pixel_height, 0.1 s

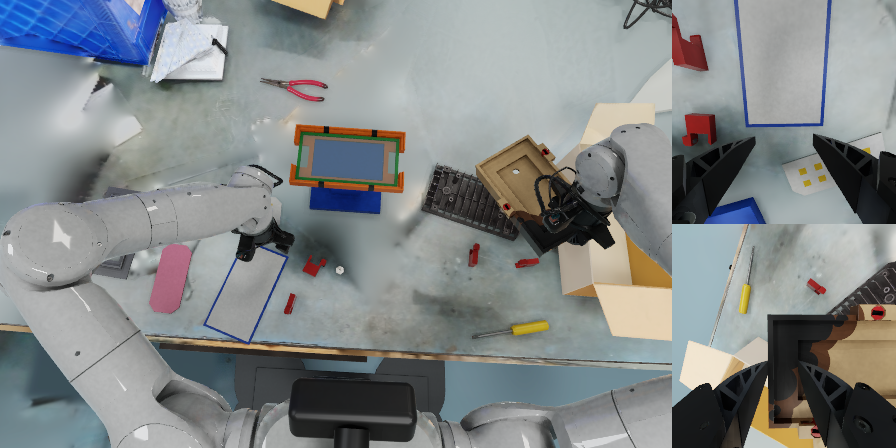R 445 833 260, 12 99 -12, -44 16 88, 34. L -160 997 283, 0 100 -1, -93 0 38, 81. Camera 1038, 0 95 31, 100 0 0

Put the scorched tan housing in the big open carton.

R598231201507522508466 L266241041500500500501
